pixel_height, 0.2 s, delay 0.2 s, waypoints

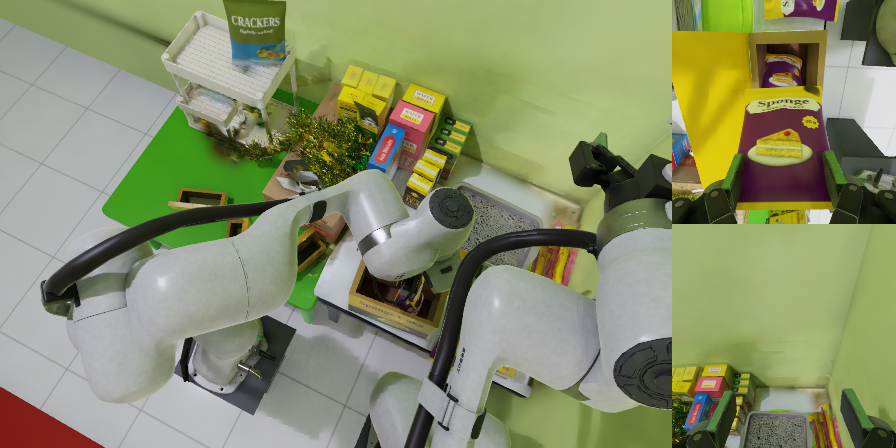R 379 498 305, 39 42 82, 90 0 -43, 91. L 161 945 285, -2 100 2, -35 1 -94, 72. Camera 1239, 0 92 39, 100 0 0

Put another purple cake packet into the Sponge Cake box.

R636153742499500500500 L407273292499501501499
